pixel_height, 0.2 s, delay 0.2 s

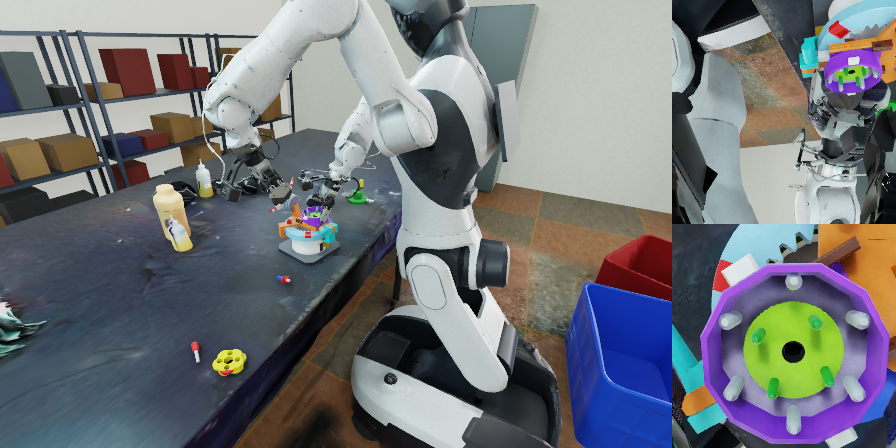R -73 539 1068, -49 85 -20, -37 1 93, 118. L -168 364 851, 31 92 23, -63 2 78, 91. Camera 684, 0 47 88, 100 0 0

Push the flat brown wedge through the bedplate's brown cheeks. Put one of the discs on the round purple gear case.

R318210163500500500499 L269211289497503505501
